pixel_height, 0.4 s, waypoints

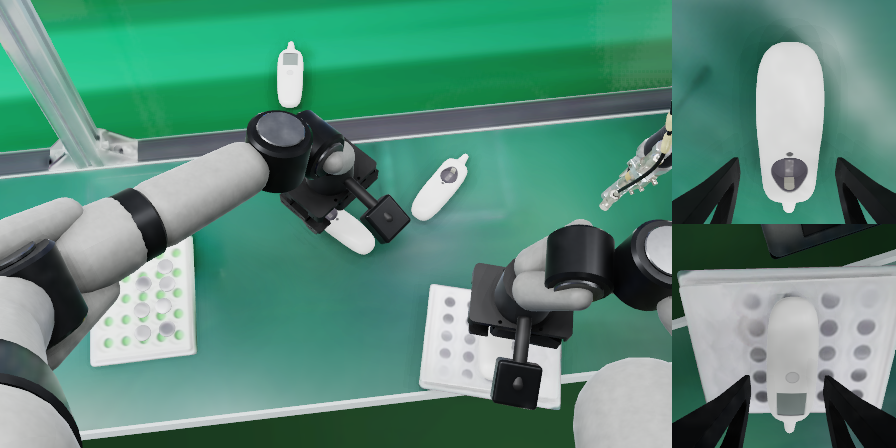R 188 784 262, 0 100 -2, -98 1 19, 46. L -8 836 440, 0 100 0, -68 0 -73, 61. Camera 860, 0 89 45, 100 0 0

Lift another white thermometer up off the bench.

R504321086498500501501 L331214014500500500501
